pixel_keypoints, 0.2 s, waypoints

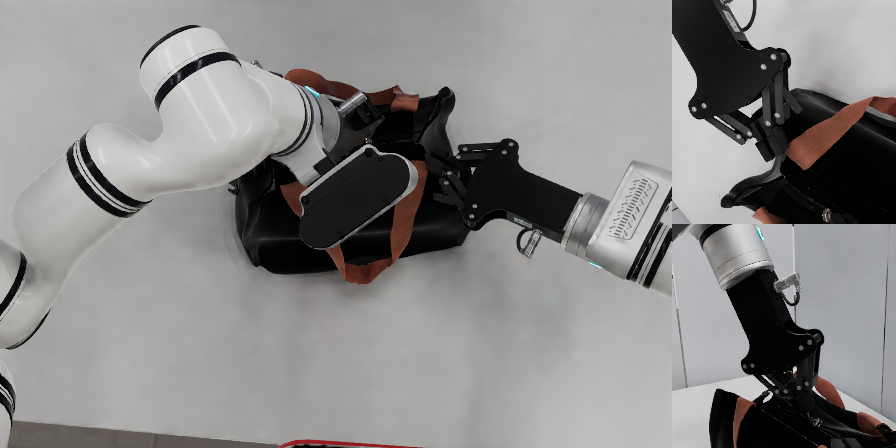R 98 -59 862, -85 -41 34, 49 -84 24, 4. L 17 -78 863, 31 0 95, -78 57 25, 2. Camera 1000, 0 -27 -96

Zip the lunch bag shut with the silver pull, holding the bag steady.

R719494512600436519609411517 L498360501530386500544370502
